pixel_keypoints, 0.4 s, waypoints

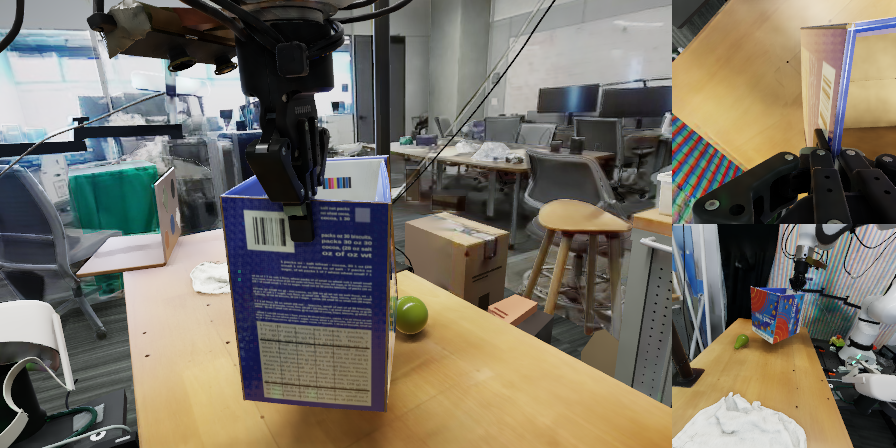R -31 2 352, 6 95 31, 27 -32 91, 3. Camera 393, -5 -95 -30

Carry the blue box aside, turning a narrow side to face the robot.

R433287409439519424455510407
